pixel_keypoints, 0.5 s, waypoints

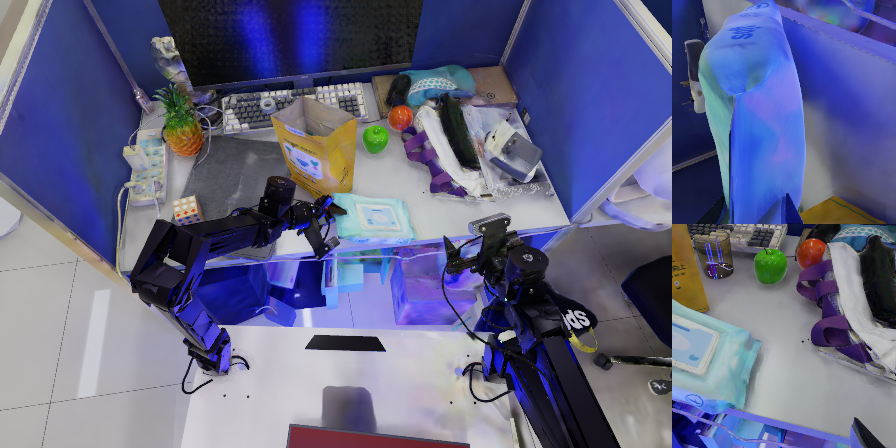R 276 21 867, -30 -60 74, 95 -29 15, 84. L 11 -21 972, 83 -4 56, -48 48 74, 22. Camera 949, -1 -49 -87

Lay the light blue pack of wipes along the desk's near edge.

R661572500605527499651503500 L479465538520474519524470536
